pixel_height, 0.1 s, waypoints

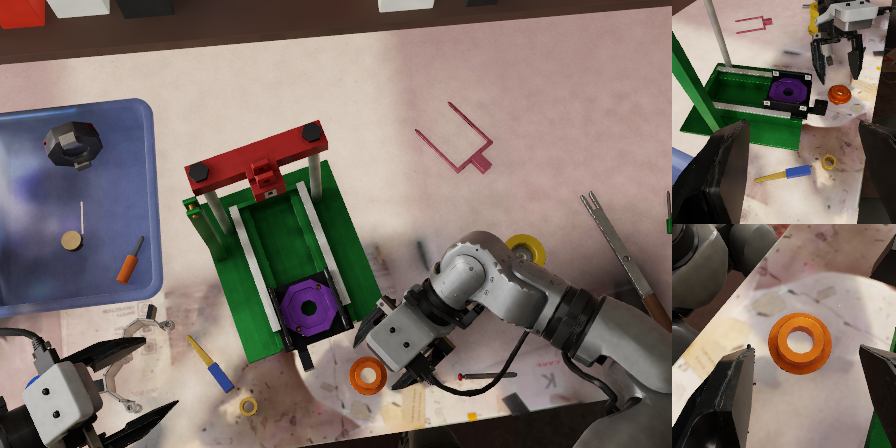R 49 859 83, -52 70 -48, -68 0 73, 57. L -170 702 55, 78 42 46, 51 0 -86, 60. Camera 899, 0 96 27, 100 0 0

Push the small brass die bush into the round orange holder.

R379365033500500500502 L151375197500501500501
